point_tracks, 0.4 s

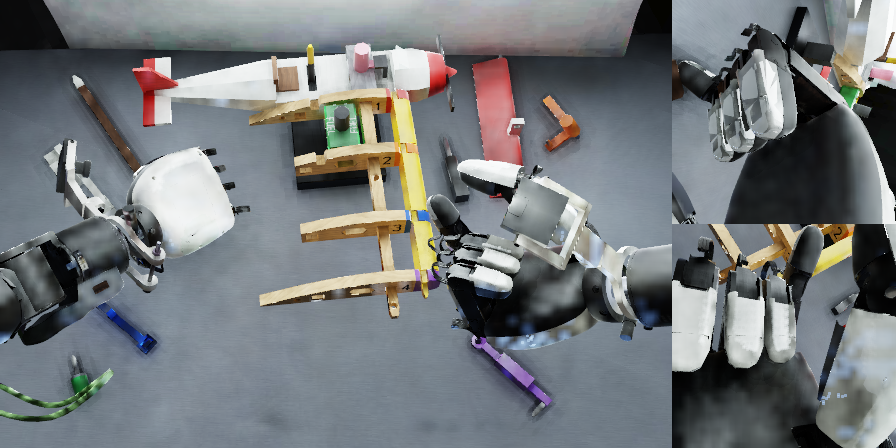R 101 -28 620, -40 -78 48, 50 -62 -60, 24, tips 38 96 69, 40 47 75, 25 72 4, 40 72 -9, 54 69 -26. L -180 -1 819, 1 44 90, 82 -52 24, 13, tips 31 -87 66, 31 -50 67, 17 -69 6, 31 -69 -8, 46 -70 -20. Camera 745, 0 -44 -90
0: (530.2, 310.6, 0.563)
1: (440.3, 207.3, 0.634)
2: (472.1, 173.0, 0.607)
3: (0.038, 0.096, 0.069)
4: (0.040, 0.047, 0.075)
5: (0.025, 0.072, 0.004)
6: (0.040, 0.072, -0.009)
7: (0.054, 0.069, -0.026)
10: (146.9, 169.1, 0.711)
11: (186.1, 215.9, 0.823)
12: (160.5, 231.2, 0.815)
13: (0.031, -0.087, 0.066)
14: (0.031, -0.050, 0.067)
15: (0.017, -0.069, 0.006)
16: (0.031, -0.069, -0.008)
17: (0.046, -0.070, -0.020)

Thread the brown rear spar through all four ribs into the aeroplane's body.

0: (443.3, 297.0, 0.515)
1: (393.8, 184.6, 0.600)
2: (438.1, 161.3, 0.584)
3: (0.038, 0.097, 0.069)
10: (139.0, 152.2, 0.670)
11: (171.1, 206.6, 0.780)
12: (154.1, 215.7, 0.775)
